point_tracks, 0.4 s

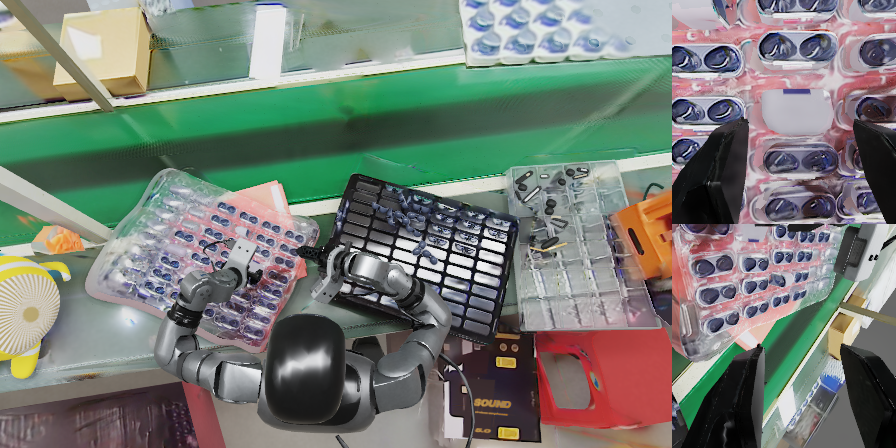R -66 67 939, -74 -12 66, -59 -34 -73, 40. L -219 108 1062, 16 -15 98, 92 39 -10, 59. Camera 1139, 0 -30 -95
0: (347.5, 264.1, 0.860)
1: (314.9, 257.9, 0.961)
2: (297.4, 249.9, 0.917)
10: (229.2, 280.4, 0.945)
11: (263.0, 273.6, 1.058)
12: (234.8, 261.0, 1.066)

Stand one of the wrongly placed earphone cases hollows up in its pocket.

0: (347.5, 264.1, 0.860)
1: (314.8, 257.9, 0.960)
2: (297.5, 250.0, 0.917)
10: (232.7, 281.2, 0.976)
11: (265.7, 274.5, 1.089)
12: (239.0, 262.3, 1.097)
